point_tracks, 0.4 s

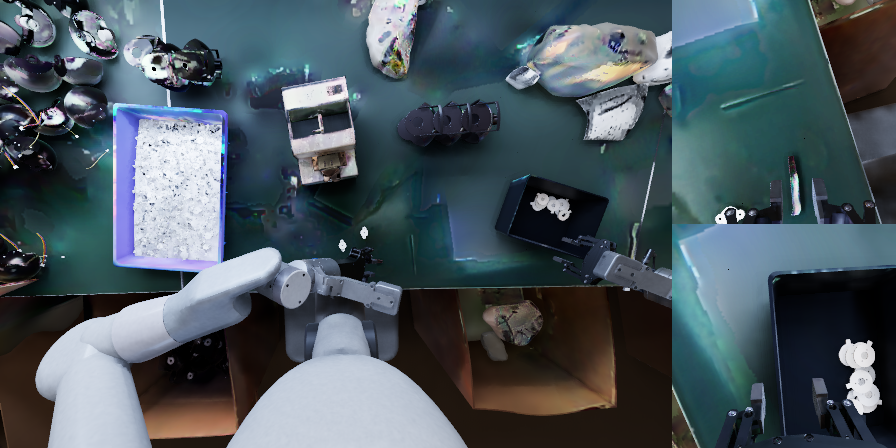R 477 57 614, -37 -29 88, 29 -94 -19, 36. L 74 96 656, 64 3 77, -16 98 9, 22. Camera 734, -1 9 -100
0: (642.6, 278.4, 0.508)
1: (562.3, 264.2, 0.619)
2: (574.2, 239.3, 0.609)
10: (334.6, 273.1, 0.564)
11: (368.1, 277.1, 0.658)
12: (371.3, 258.5, 0.655)

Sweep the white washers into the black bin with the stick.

done
